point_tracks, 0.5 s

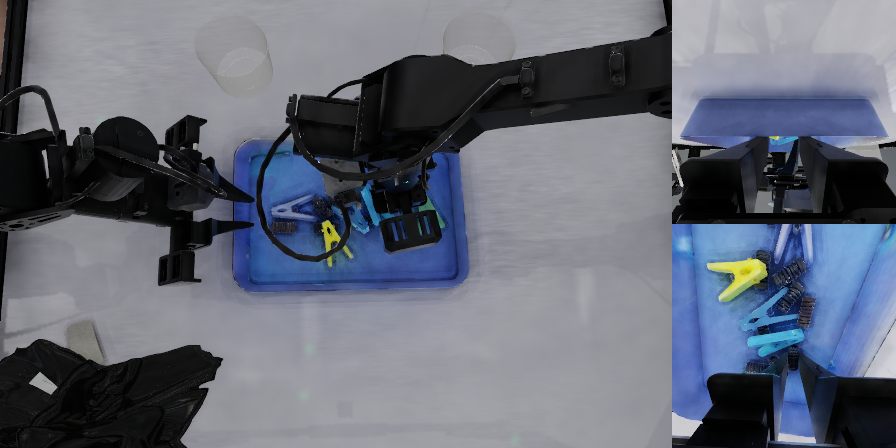R 66 -45 715, 0 21 98, -21 -96 20, 12. L -107 -14 685, 78 12 62, -1 -98 21, 25. Camera 707, 0 -21 -98
0: (401.5, 155.3, 0.598)
1: (393.3, 199.4, 0.712)
2: (387.4, 174.6, 0.719)
10: (142.1, 196.1, 0.611)
11: (243.9, 193.1, 0.690)
12: (243.1, 231.1, 0.680)

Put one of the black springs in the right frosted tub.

0: (408.4, 142.7, 0.570)
1: (397.2, 185.9, 0.686)
2: (393.3, 169.7, 0.690)
10: (141.9, 196.1, 0.610)
11: (243.7, 193.5, 0.689)
12: (242.9, 230.8, 0.680)
